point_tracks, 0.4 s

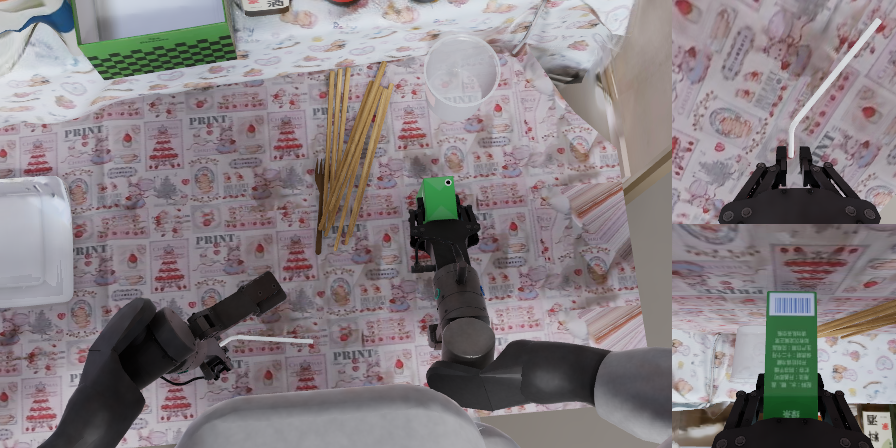R 136 -24 1258, -7 -68 73, -100 8 -2, 39. L -161 166 1283, 15 11 98, 55 82 -18, 13. Camera 1309, 0 -22 -98
0: (452.5, 269.9, 1.169)
1: (460.3, 204.0, 1.258)
2: (416.2, 207.7, 1.257)
10: (191.5, 347.0, 1.165)
11: (223.9, 355.8, 1.280)
12: (211.3, 335.7, 1.286)

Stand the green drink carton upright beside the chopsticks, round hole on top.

0: (452.3, 271.3, 1.172)
1: (455.8, 206.0, 1.261)
2: (419.7, 209.0, 1.260)
10: (194.0, 346.1, 1.175)
11: (225.8, 354.7, 1.290)
12: (213.3, 334.9, 1.296)
